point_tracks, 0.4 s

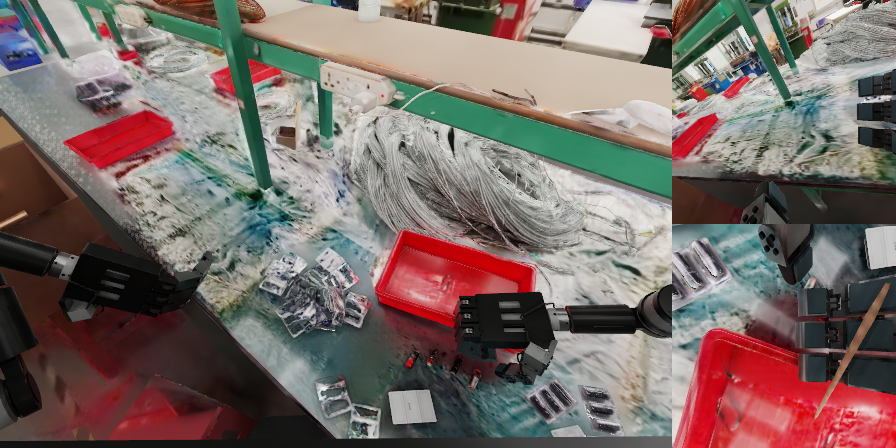R 331 303 688, 29 74 61, 62 34 -71, 9, tips -111 -72 125, -88 -85 118, -64 -102 117, -43 -121 111. L -417 97 707, -30 -39 87, 95 -20 24, 114, tips -111 41 144, -161 174 130, -136 197 129, -109 215 122. Base. Camera 768, -1 -70 -72
0: (490.0, 335.1, 0.615)
1: (483.4, 360.3, 0.699)
2: (496.6, 369.2, 0.678)
3: (-0.111, -0.072, 0.125)
4: (-0.088, -0.085, 0.118)
5: (-0.064, -0.102, 0.117)
6: (-0.043, -0.121, 0.111)
10: (134.0, 300.8, 0.602)
11: (179.7, 261.3, 0.723)
12: (113.3, 275.2, 0.690)
13: (-0.111, 0.041, 0.144)
14: (-0.161, 0.174, 0.130)
15: (-0.136, 0.197, 0.129)
16: (-0.109, 0.215, 0.122)
base: (0.000, 0.000, 0.000)

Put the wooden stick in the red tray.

0: (490.4, 336.0, 0.611)
1: (484.0, 361.5, 0.694)
2: (496.8, 370.1, 0.674)
3: (-0.112, -0.072, 0.125)
4: (-0.088, -0.085, 0.117)
10: (134.1, 300.8, 0.602)
11: (179.7, 261.2, 0.723)
12: (113.4, 275.2, 0.690)
13: (-0.112, 0.041, 0.144)
15: (-0.135, 0.196, 0.130)
base: (0.000, 0.000, -0.002)
